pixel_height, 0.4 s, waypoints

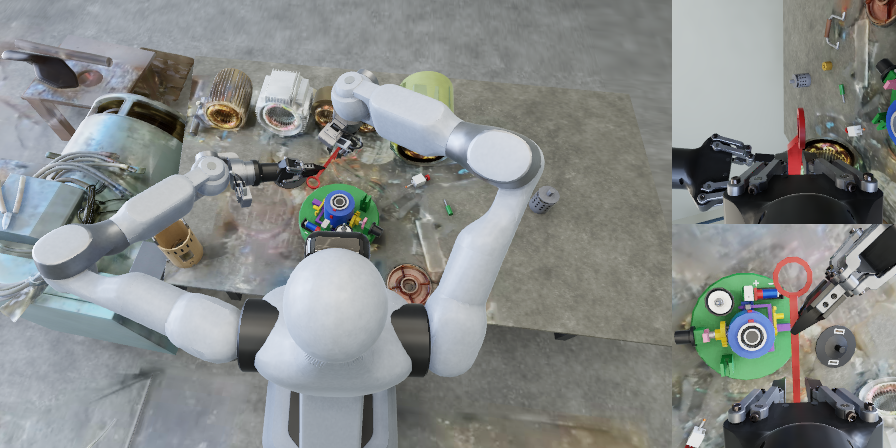R 6 933 709, -15 96 22, -82 -25 52, 22. L -32 929 655, 92 28 26, -30 96 0, 16. Camera 1291, 1 89 46, 100 -1 0

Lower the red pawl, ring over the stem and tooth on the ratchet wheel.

R334155353500500500478 L320170361500500500484
